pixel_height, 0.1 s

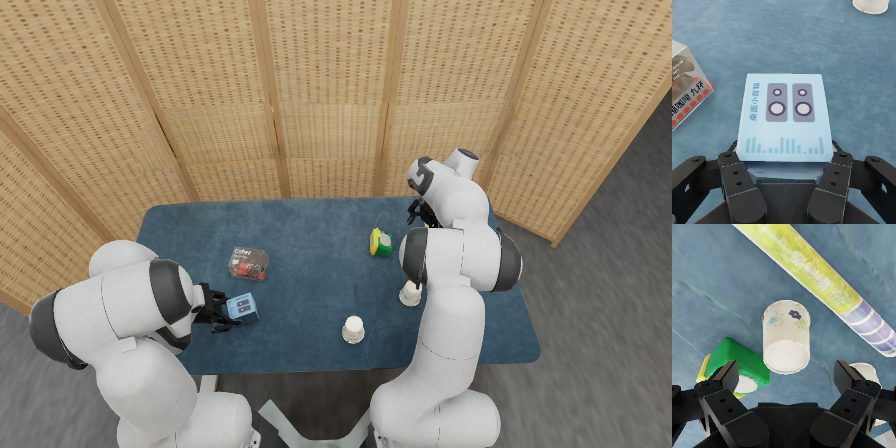R 284 1065 705, -29 94 -20, 58 0 -81, 85. L -326 1131 443, 65 72 25, 36 0 -93, 58. Camera 1185, 0 82 57, 100 0 0

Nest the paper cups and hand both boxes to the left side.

R419232119500498499501 L236312052501500498461
